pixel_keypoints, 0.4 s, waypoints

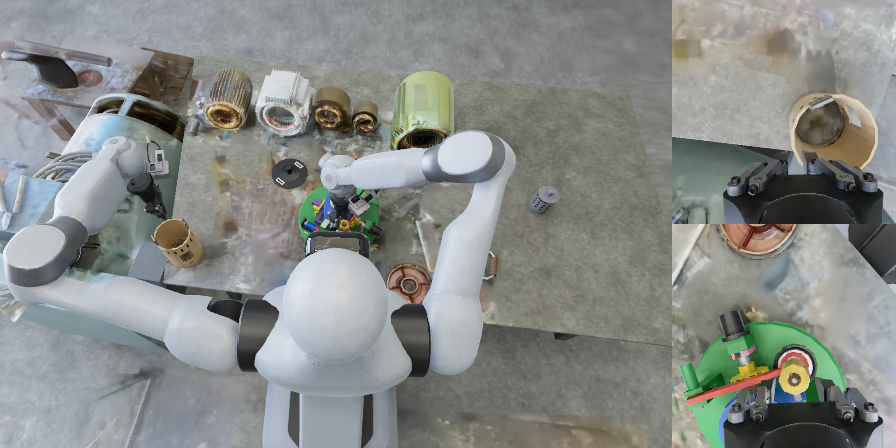R 22 0 1272, 2 43 90, -75 61 -27, 46. L -527 -26 1259, -2 46 89, 21 87 -45, 16. Camera 1291, 1 -46 -89

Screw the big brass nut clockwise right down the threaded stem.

R507473500509497495504504504 L315457500
